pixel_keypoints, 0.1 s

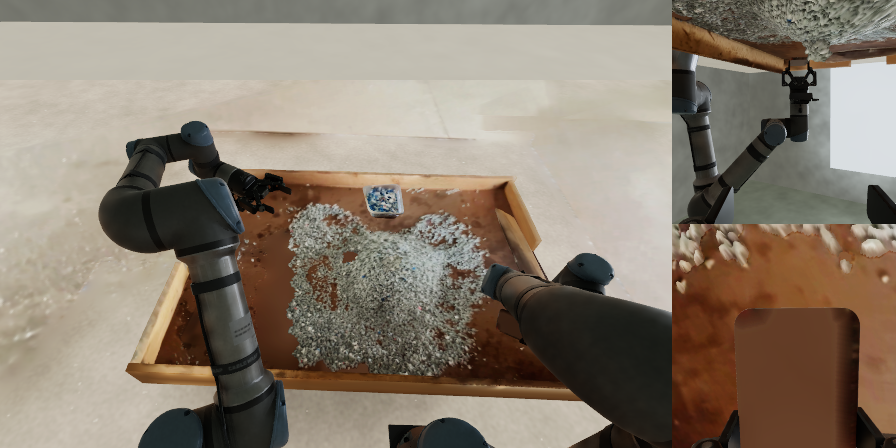R 533 300 893, -1 67 74, 48 -65 59, 74. L -154 -65 924, 89 39 -24, 45 -66 60, 88. Camera 901, 1 -67 -74

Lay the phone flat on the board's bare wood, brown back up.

R704630535682670546685647518
